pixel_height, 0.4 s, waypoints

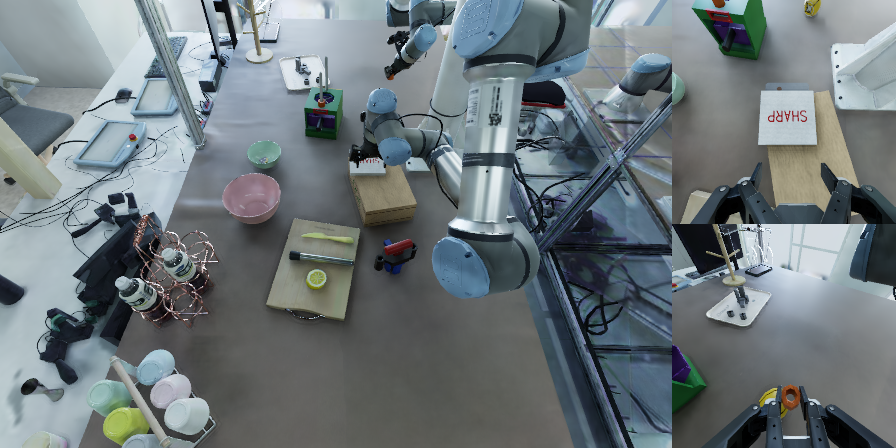R 249 844 1434, -26 80 55, 86 -7 50, 29. L 125 836 852, 0 97 22, 100 0 1, 88. Camera 1000, 1 81 59, 100 -1 0

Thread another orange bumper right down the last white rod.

R375046293488465494471
